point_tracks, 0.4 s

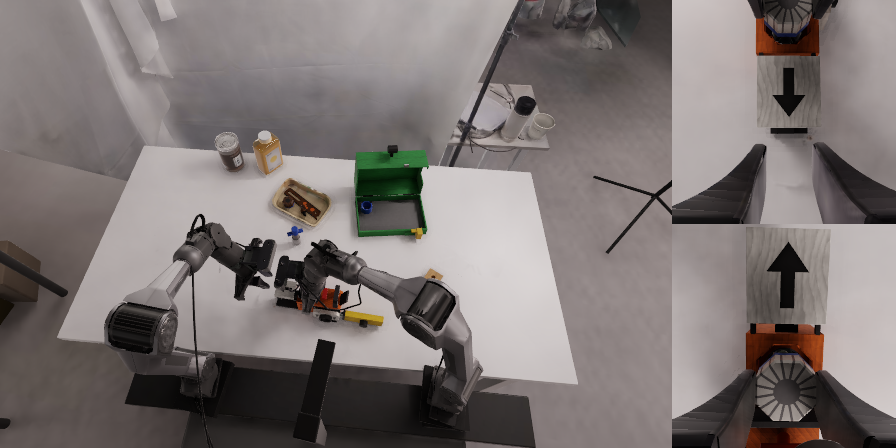R -73 176 1009, -19 47 86, 16 -85 50, 34. L -185 146 996, 45 52 73, -17 85 -51, 24. Camera 1059, 1 -51 -86
0: (314.8, 274.1, 0.905)
1: (306.5, 299.8, 0.995)
2: (310.6, 280.6, 1.022)
10: (236.4, 258.8, 0.909)
11: (263.2, 287.7, 0.985)
12: (267.7, 272.1, 1.007)

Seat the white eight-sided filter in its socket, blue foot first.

0: (314.9, 274.9, 0.911)
1: (307.2, 294.6, 1.008)
2: (308.7, 287.6, 1.019)
10: (236.5, 258.8, 0.909)
11: (263.4, 287.5, 0.985)
12: (267.8, 272.2, 1.007)
